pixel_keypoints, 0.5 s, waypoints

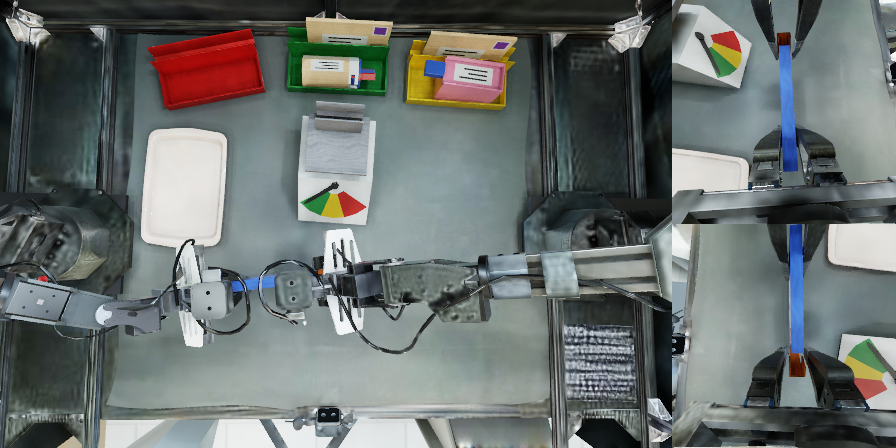R -32 91 625, -50 11 86, -11 -99 6, 19. L -161 105 636, 63 -1 78, 11 99 -7, 17. Camera 705, 2 -7 -100

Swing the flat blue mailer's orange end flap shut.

R508582500471596496469566496 L342608499409598501408581499
